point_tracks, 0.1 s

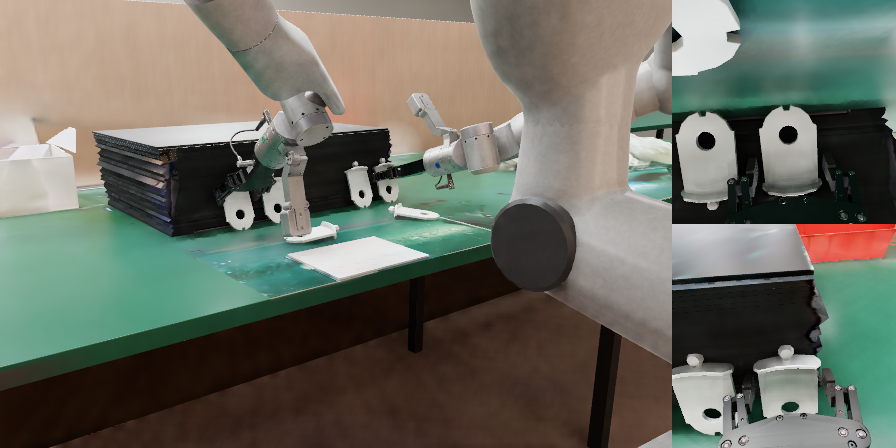R 113 -105 1282, -59 12 80, 78 -16 61, 66. L -172 -51 1058, -49 45 75, -78 16 -61, 65. Camera 276, 0 -97 -25
0: (427.7, 164.6, 1.187)
1: (373.4, 178.0, 1.257)
2: (402.1, 173.5, 1.308)
10: (266.6, 159.9, 0.968)
11: (217.9, 198.7, 1.032)
12: (259.9, 192.5, 1.084)

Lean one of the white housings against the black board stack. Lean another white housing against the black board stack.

0: (427.5, 164.5, 1.187)
1: (372.4, 178.0, 1.255)
2: (402.6, 173.3, 1.310)
10: (266.4, 160.0, 0.968)
11: (216.4, 199.0, 1.030)
12: (260.9, 192.5, 1.085)
